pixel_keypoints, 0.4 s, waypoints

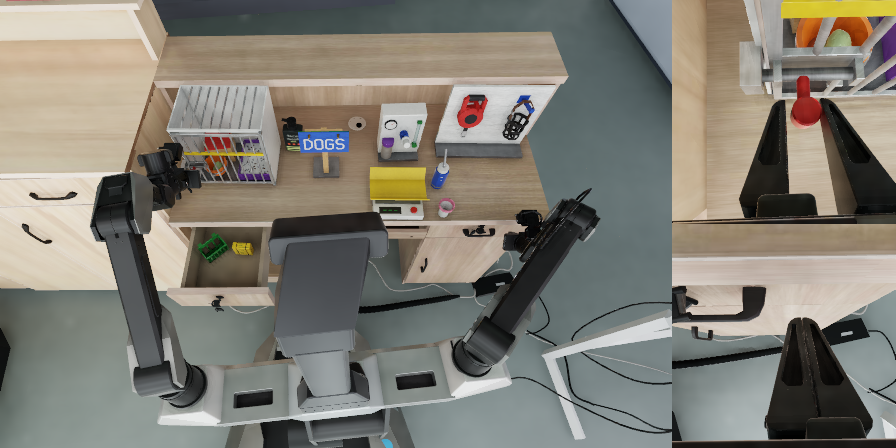R 539 31 1144, 1 -31 95, 100 -1 -1, 0. L -418 -147 1077, 4 -39 92, 100 2 -3, 20. Camera 997, -2 -46 -89

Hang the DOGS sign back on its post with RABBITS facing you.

L337442500365425500345424500
